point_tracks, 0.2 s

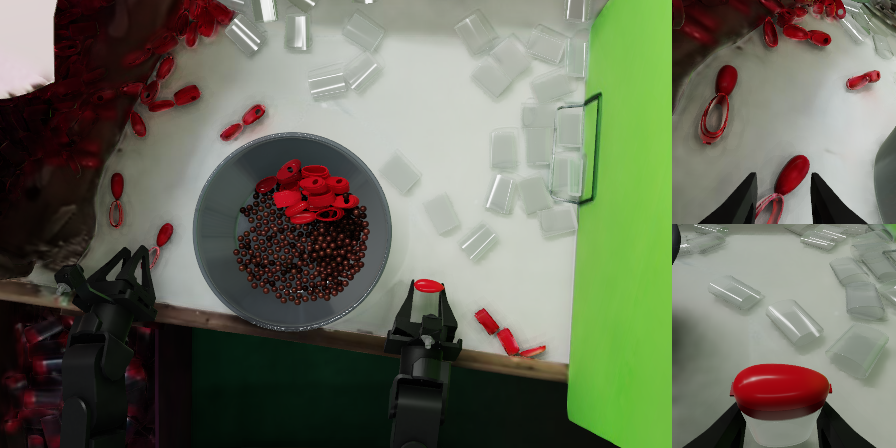R 129 95 1248, 12 -89 43, 99 12 -2, 38. L -286 44 1237, 19 -83 52, 88 -10 -47, 29. Camera 1298, 0 -6 -100
0: (420.3, 371.9, 1.196)
1: (406.4, 287.8, 1.248)
2: (447.3, 293.0, 1.247)
10: (106.0, 331.4, 1.174)
11: (147.1, 253.8, 1.225)
12: (120.5, 256.6, 1.249)

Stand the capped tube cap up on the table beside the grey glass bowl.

0: (420.3, 371.9, 1.196)
1: (408.2, 288.1, 1.248)
2: (445.5, 292.8, 1.247)
10: (98.3, 335.1, 1.173)
11: (145.2, 260.2, 1.225)
12: (116.0, 259.0, 1.245)
